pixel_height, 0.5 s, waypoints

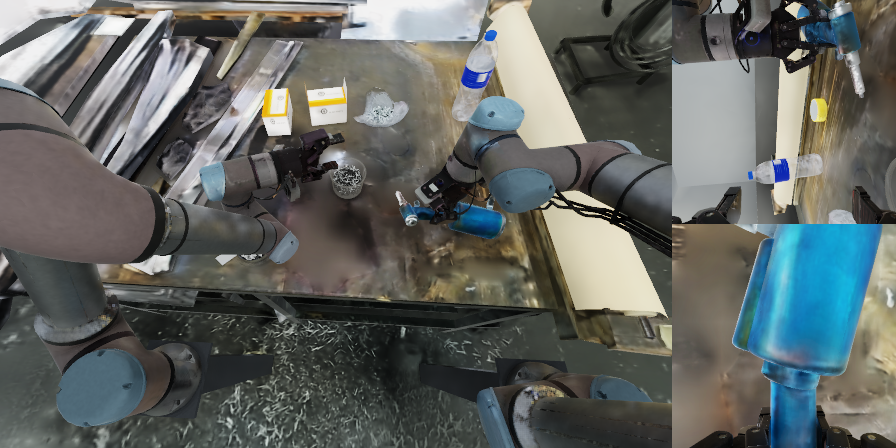R 248 634 332, -7 99 -10, -4 -10 -99, 36. L 0 519 453, 89 17 42, -17 98 -4, 88. Camera 760, -2 90 44, 100 2 0

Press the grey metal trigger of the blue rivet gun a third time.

R442230076537467480464 L340152240500500500500
